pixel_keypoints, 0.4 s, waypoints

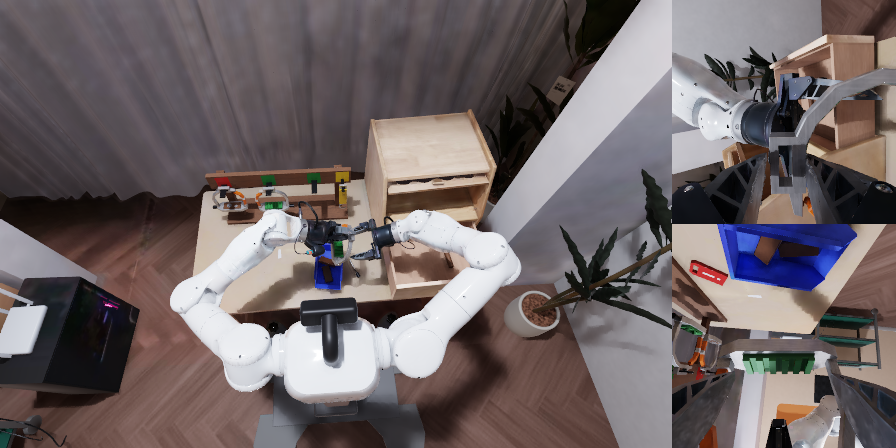R 56 75 1219, -89 26 38, 9 90 -42, 79. L 44 35 1146, 92 10 38, -39 41 83, 26. Camera 1333, -1 -50 -87

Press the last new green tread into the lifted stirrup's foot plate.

R562518478530518486528537488 L479511500512517491514514509
